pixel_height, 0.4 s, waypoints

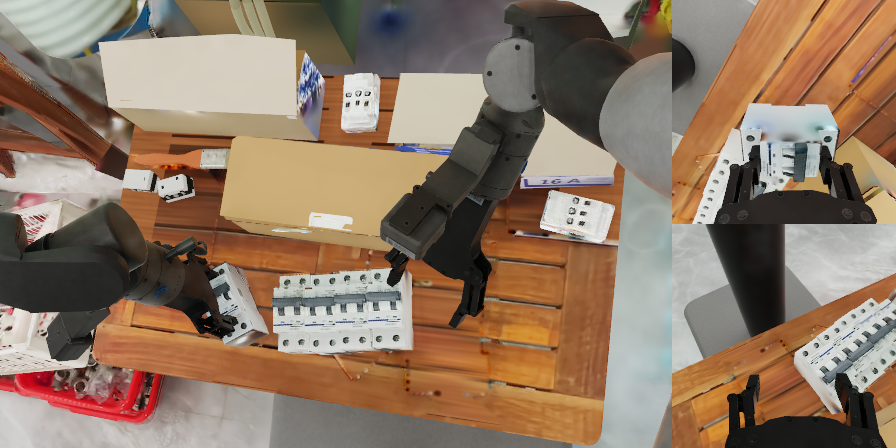R -110 746 118, -47 62 -64, -81 -1 58, 71. L -356 770 127, 0 100 0, -43 0 90, 52. Camera 866, -26 93 25, 96 27 0

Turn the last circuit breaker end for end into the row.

R435295122490534510501 L231306099501535500459
